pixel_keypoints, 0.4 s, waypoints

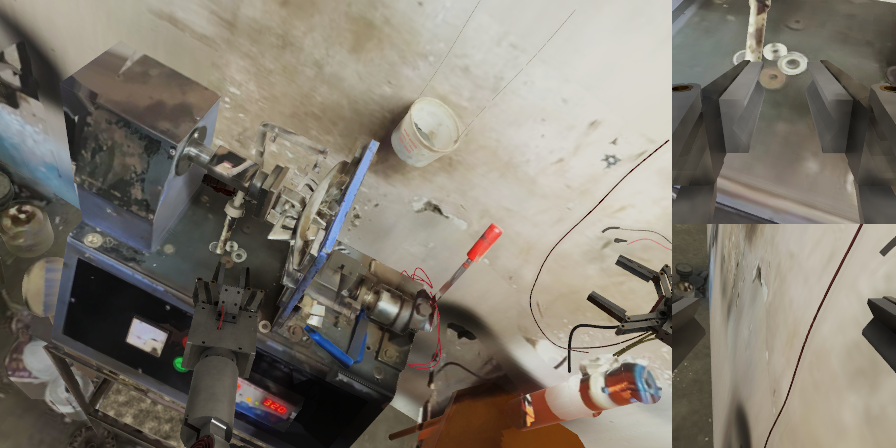R 484 94 885, -69 -51 52, 70 -66 28, 82. L -162 78 756, -11 -42 90, 95 23 22, 25. Camera 745, 31 -49 -81

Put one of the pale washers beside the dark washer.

R832636500748606500779549500 L402615543419557538389550536
